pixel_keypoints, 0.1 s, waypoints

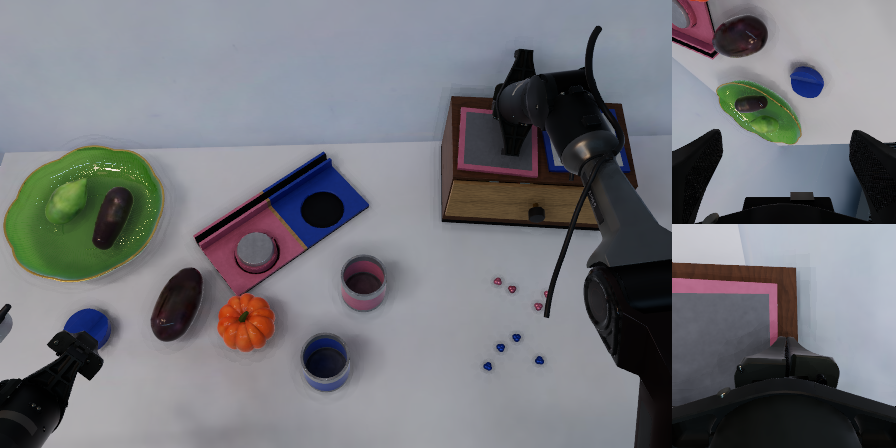R 247 -175 910, -4 -14 99, 10 -99 -13, 0. L -307 168 672, -11 -18 98, -64 76 7, 98. Camera 855, -2 -49 -87

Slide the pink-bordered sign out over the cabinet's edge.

R690346500662365500664344501 L177810500188788501256665501
